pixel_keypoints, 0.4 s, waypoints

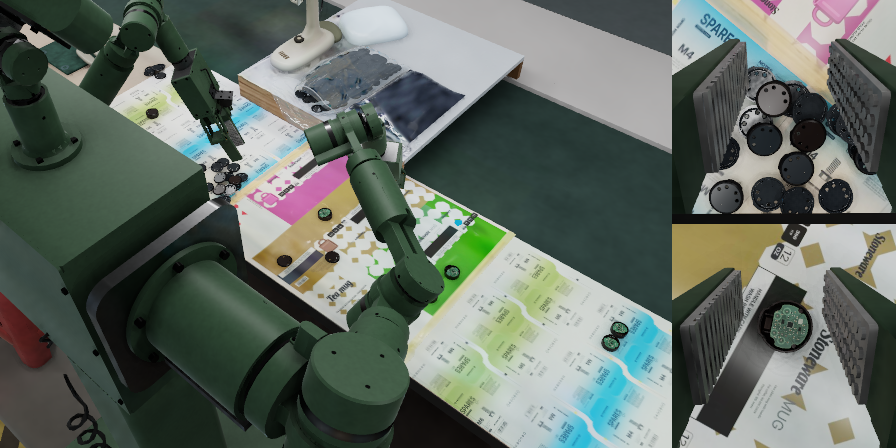R 91 -78 1388, 10 25 96, 98 14 -14, 37. L -207 -158 1377, 34 63 69, 0 74 -67, 37. Camera 1022, 0 -67 -74

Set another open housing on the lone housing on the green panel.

R541433511528457511558463510 L373320500399401498402371501
